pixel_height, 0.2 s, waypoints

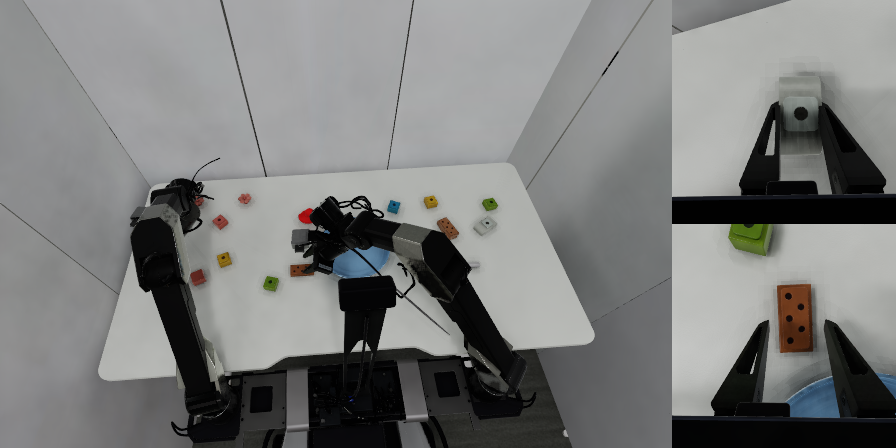R -88 833 443, -64 77 -1, -2 0 100, 45. L -483 840 501, -61 79 -3, 12 13 98, 31. Camera 878, -1 83 56, 100 1 0

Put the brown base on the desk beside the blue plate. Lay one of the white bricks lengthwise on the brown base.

R316257066500511501501 L164244054495515492487
